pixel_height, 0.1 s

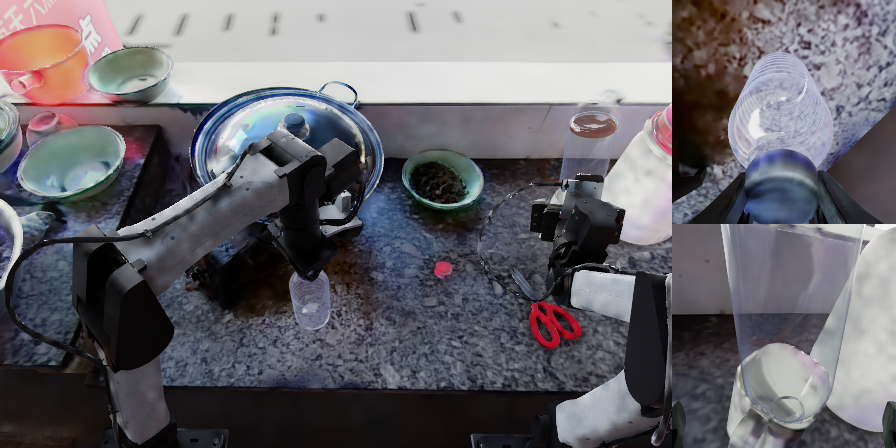R 451 633 522, 45 25 86, 88 -27 -38, 97. L -57 609 373, 1 100 0, 60 -1 -80, 34. Camera 791, -1 80 61, 100 1 0

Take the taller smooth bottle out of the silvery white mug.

R578201166503500500501 L306267181500500500491
